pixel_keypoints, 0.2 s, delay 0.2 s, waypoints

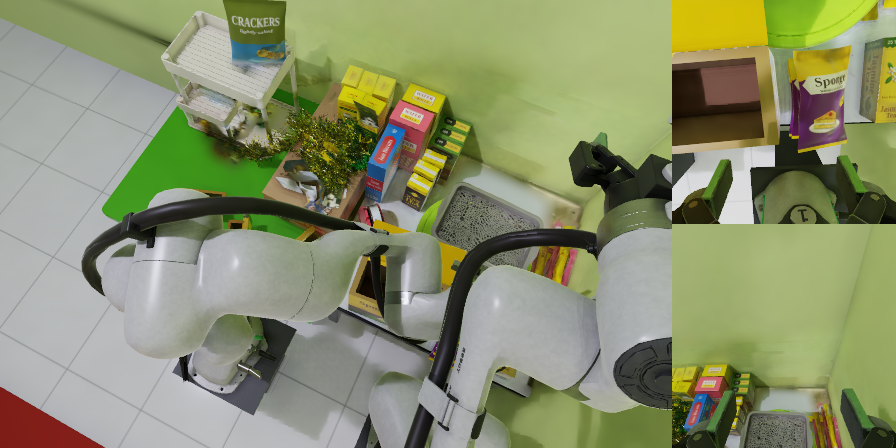R 379 -89 577, 39 -59 70, 90 40 -16, 91. L 244 222 1027, 10 28 95, 91 36 -20, 91. Camera 1239, 0 -39 -92

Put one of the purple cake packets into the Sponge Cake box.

R805475499754370500842419499 L632668514646692510599661511
